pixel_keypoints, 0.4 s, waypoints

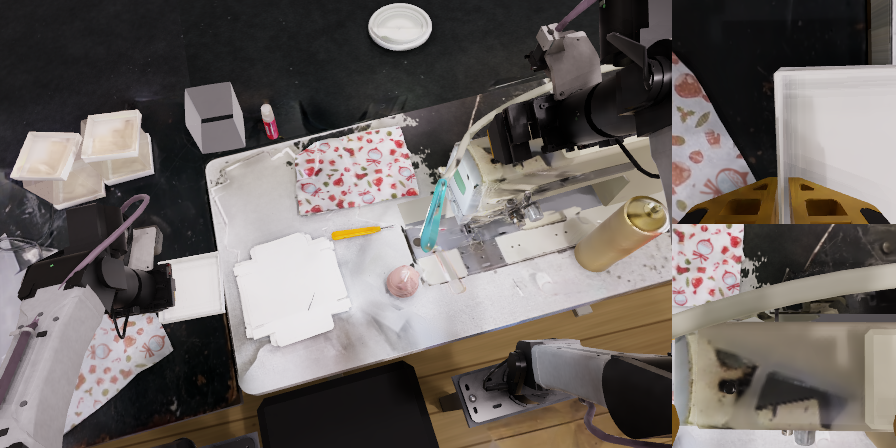R 260 -119 565, -7 -5 100, 97 -26 5, 94. L -288 114 727, 1 21 98, 99 -17 2, 3. Camera 780, -5 -41 -91

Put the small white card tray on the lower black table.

R766332500661377500745344500 L283722512322711509312715508
